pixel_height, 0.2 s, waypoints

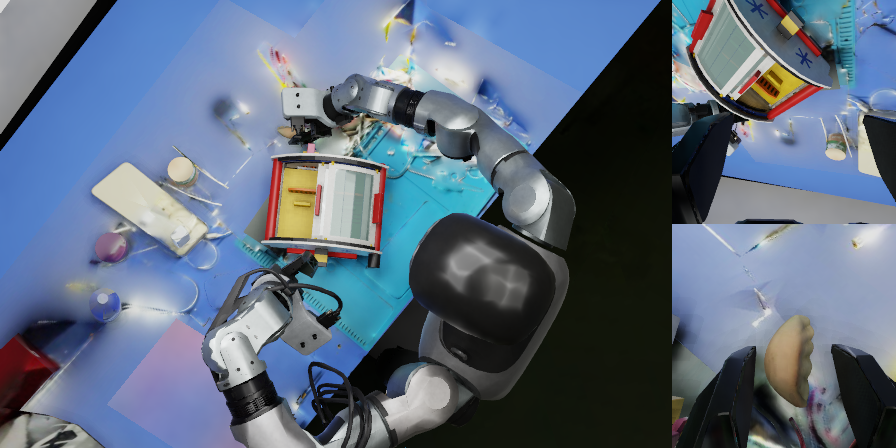R -77 1196 388, -69 72 -11, -8 8 99, 40. L -67 981 106, 11 91 40, -79 32 -53, 73. Camera 1206, 0 98 18, 100 0 0

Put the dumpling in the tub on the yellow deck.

R294129007501500499460 L288274226499500499501
